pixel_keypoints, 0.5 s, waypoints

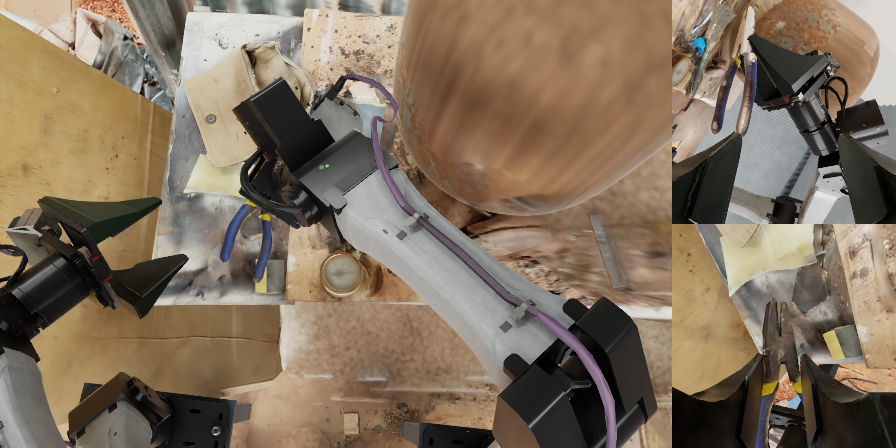R -92 -35 678, -30 -12 95, 79 52 32, 29. L -191 11 575, 60 -58 55, -14 -76 -64, 78. Camera 778, 1 -32 -95

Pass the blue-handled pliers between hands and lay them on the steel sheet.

R442458482374451443384468437 L229624500310465502340561497
